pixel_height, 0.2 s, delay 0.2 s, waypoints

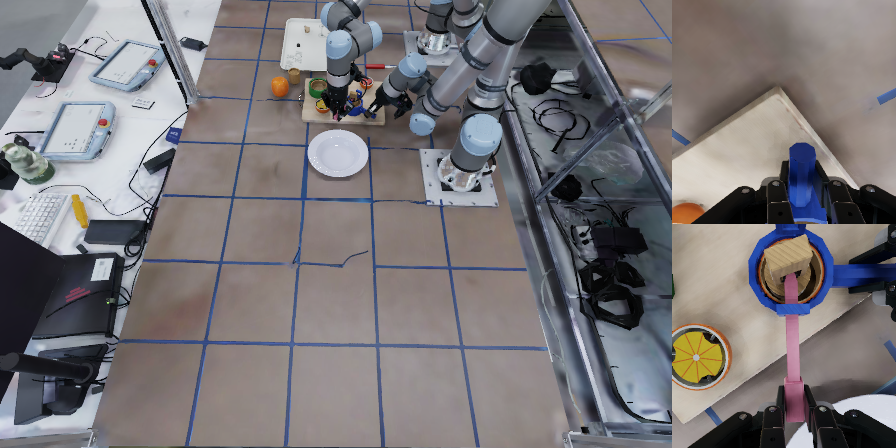R 36 932 971, 3 100 4, 81 0 -59, 16. L 161 957 1021, -35 90 25, -59 0 -81, 21. Camera 1000, 3 88 48, 100 -3 0

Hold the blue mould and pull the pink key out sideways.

R335119068499500501484 L369113042500500500480
